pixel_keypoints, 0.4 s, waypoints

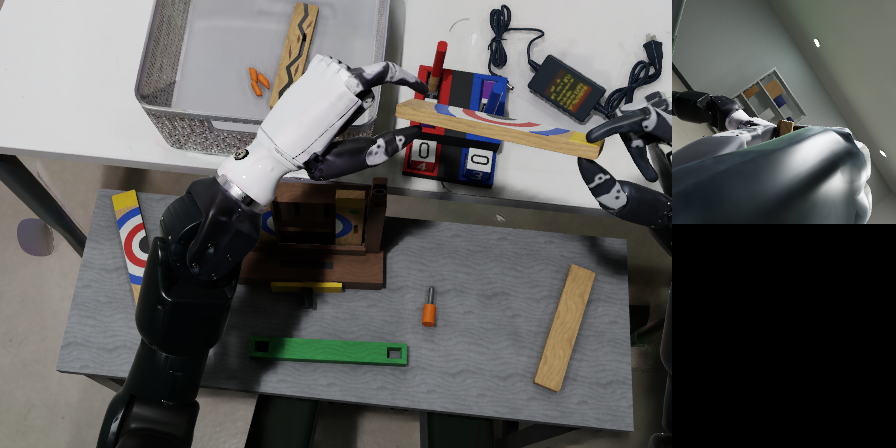R 195 -59 581, -94 1 -35, 20 -80 -56, 12, tips -29 91 165, -31 130 175, -32 98 117, -51 101 113, -69 103 108. L 73 -100 651, 96 -5 29, 8 -90 -42, 28, tips -12 97 168, -14 144 179, 0 104 118, 20 108 119, 38 109 119. Camera 875, 0 -36 -93

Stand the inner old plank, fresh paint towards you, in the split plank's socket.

R859393497743404492753372503t500500500i500500500 L449330500583312508581345490t500506498i500492498r500500500
